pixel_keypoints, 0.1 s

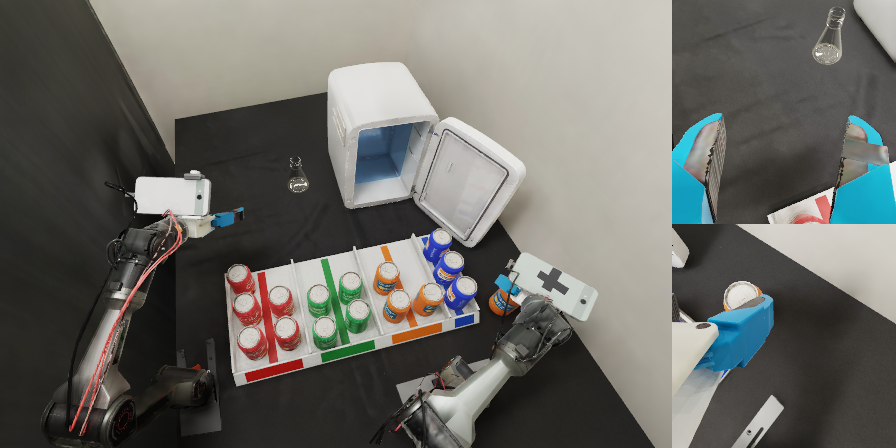R 460 170 850, 43 0 90, 76 53 -36, 88. L -290 -36 854, 6 -25 97, 99 11 -4, 74. Camera 971, 2 -56 -83

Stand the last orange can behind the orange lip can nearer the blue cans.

R681623523656591523698633522 L365496500405482500367476500
